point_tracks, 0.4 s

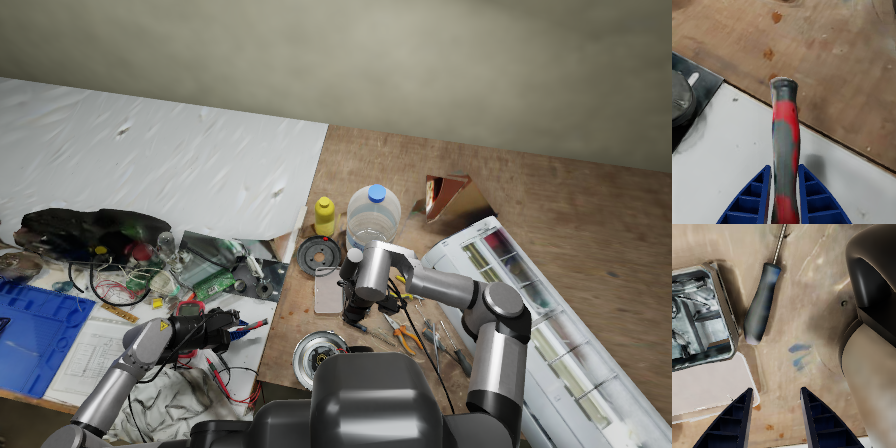R 34 250 1031, -15 54 83, -20 80 -56, 31. L -269 307 1069, 64 16 76, 34 83 -45, 17. Camera 1150, -1 -49 -87
0: (356.1, 296.4, 0.932)
1: (349.4, 304.2, 1.046)
2: (346.2, 321.0, 1.017)
10: (207.4, 331.3, 0.978)
11: (245.7, 334.7, 1.061)
12: (242.9, 322.7, 1.077)

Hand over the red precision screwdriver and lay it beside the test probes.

0: (365.1, 299.9, 0.951)
1: (359.5, 308.2, 1.064)
2: (354.3, 323.9, 1.035)
10: (203.7, 336.5, 1.003)
11: (240.9, 335.9, 1.090)
12: (239.2, 329.6, 1.099)
